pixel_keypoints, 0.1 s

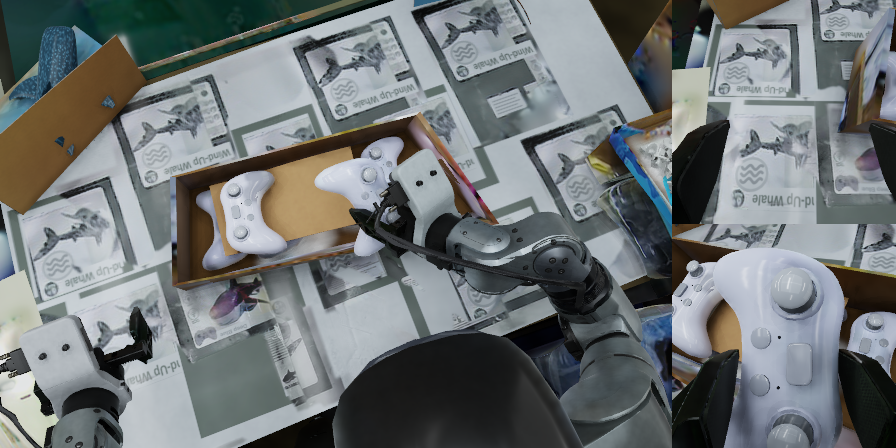R 46 -27 644, -62 -36 69, 75 -52 40, 52. L -260 115 587, -29 -53 80, 94 -33 12, 81. Camera 771, 0 -27 -96

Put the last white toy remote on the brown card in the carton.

R568512488498464521520452494 L256789500311631501217681500
